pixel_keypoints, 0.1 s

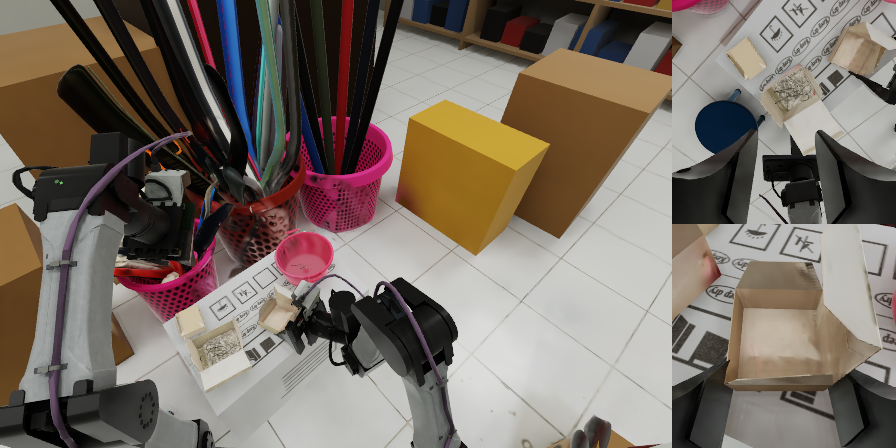R -116 242 838, -88 -13 45, 43 -62 65, 72. L -288 62 614, 3 27 96, 100 3 -4, 46. Camera 796, 0 -69 -72

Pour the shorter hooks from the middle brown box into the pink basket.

R496668508443674502465622512 L304531499362552499324550500
